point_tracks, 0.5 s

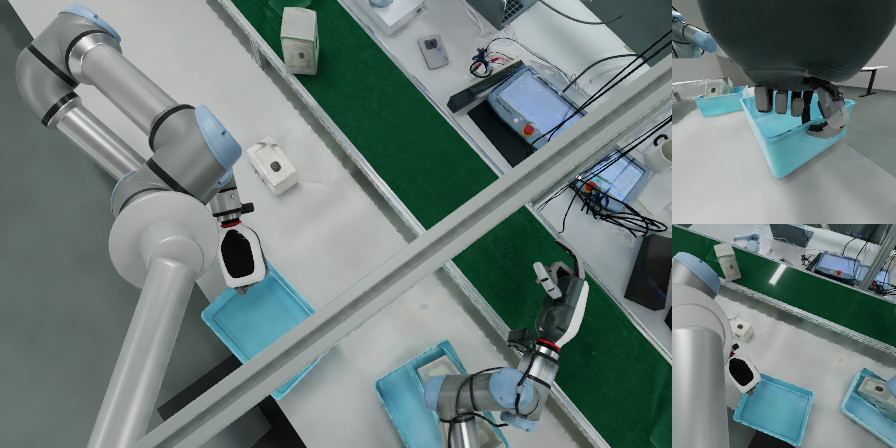R 470 78 1159, -39 -90 -18, 62 -40 67, 96, tips 39 54 200, 47 167 207, 32 113 125, 3 132 142, -23 143 118. L -264 154 1438, -27 48 84, 67 72 -19, 2, tips -17 111 182, -19 125 188, -19 114 125, -3 124 104, 16 127 84. Camera 1516, 0 -27 -96
0: (562.1, 305.6, 1.180)
1: (535.9, 270.8, 1.120)
2: (554.1, 247.8, 1.198)
3: (0.039, 0.054, 0.200)
4: (0.047, 0.167, 0.207)
5: (0.032, 0.113, 0.125)
6: (0.003, 0.132, 0.142)
7: (-0.023, 0.143, 0.118)
10: (246.5, 261.1, 1.337)
11: (243.6, 282.0, 1.436)
12: (238.7, 276.3, 1.440)
13: (-0.017, 0.111, 0.182)
14: (-0.019, 0.125, 0.188)
15: (-0.019, 0.114, 0.125)
16: (-0.003, 0.124, 0.104)
17: (0.016, 0.127, 0.084)

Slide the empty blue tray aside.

10: (243.2, 262.3, 1.335)
11: (240.3, 283.0, 1.433)
12: (235.8, 277.7, 1.437)
